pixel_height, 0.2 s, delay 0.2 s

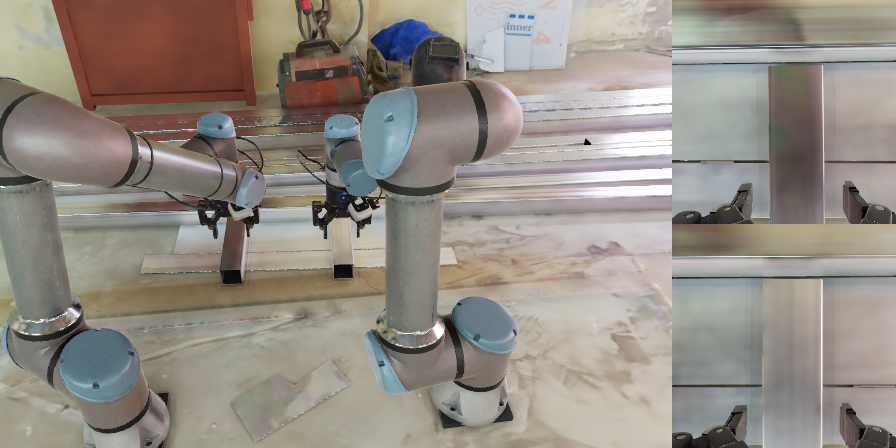R 15 935 1074, 0 100 0, 100 0 4, 75. L -254 925 1064, 0 100 0, 100 0 4, 74. Camera 1000, 0 64 77, 100 0 0

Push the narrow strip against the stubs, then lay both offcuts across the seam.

R342225097500500500501 L231225106500500500505
